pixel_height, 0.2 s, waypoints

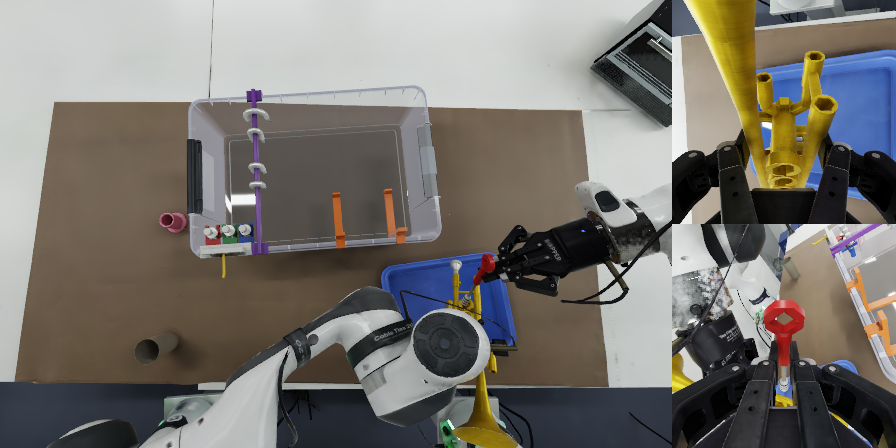R 271 552 -14, -84 43 -34, -6 54 84, 12. L 275 663 -162, 44 87 -22, -90 44 -4, 57. Camera 891, 1 99 13, 100 -1 0

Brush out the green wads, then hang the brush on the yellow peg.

R488273339500500500488 L460337193511521510459
